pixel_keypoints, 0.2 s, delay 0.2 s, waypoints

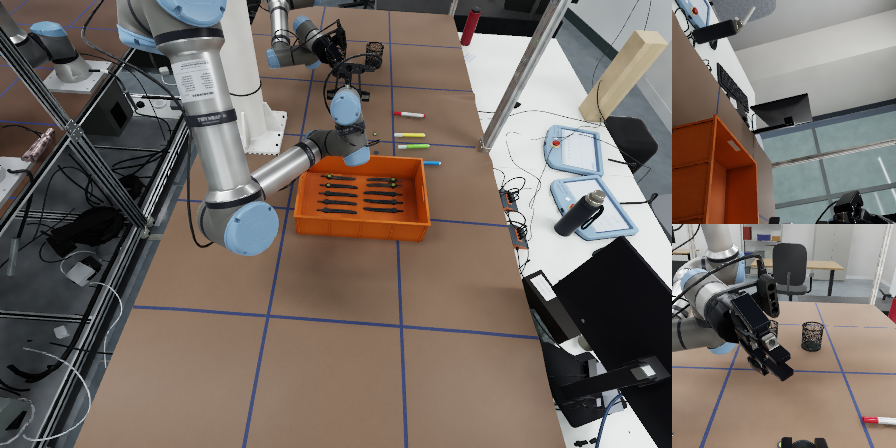R 42 -433 1128, 6 -48 88, 100 7 -3, 20. L 35 -541 1232, 55 76 -36, -12 -35 -93, 30. Camera 1009, 3 -56 -83

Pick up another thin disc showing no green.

R505320473503339488509340489 L486265525499295536504305543
